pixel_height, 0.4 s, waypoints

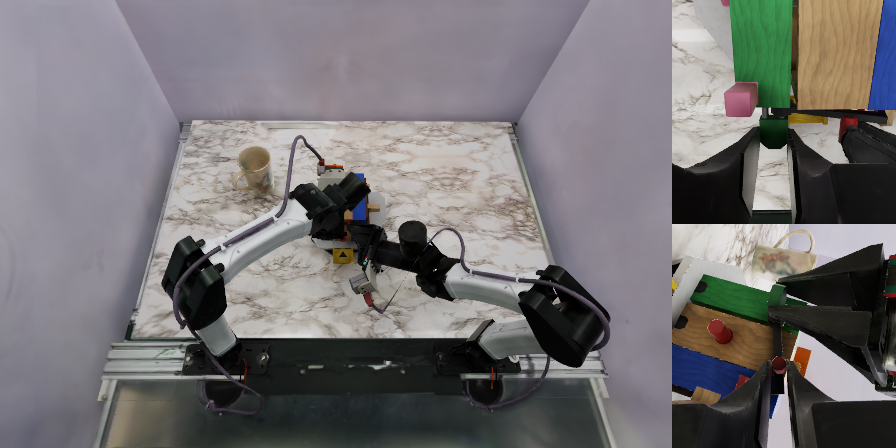R 44 797 435, -87 30 38, -32 -95 0, 13. L -13 804 439, 1 86 52, 100 0 0, 21. Camera 951, 1 87 50, 100 -1 0

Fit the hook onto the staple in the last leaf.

R352231154500500500499 L329227147501498502479
